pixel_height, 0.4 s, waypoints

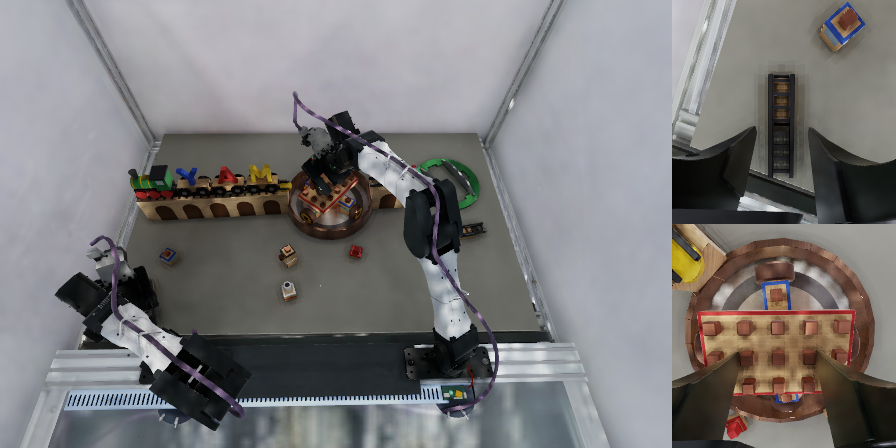R -11 791 655, -46 80 38, 62 -2 78, 78. L -464 839 327, -24 71 66, 94 -1 35, 52. Camera 902, 1 84 54, 100 -2 0

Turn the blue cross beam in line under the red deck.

R329178123503500502459 L140297063500500501499
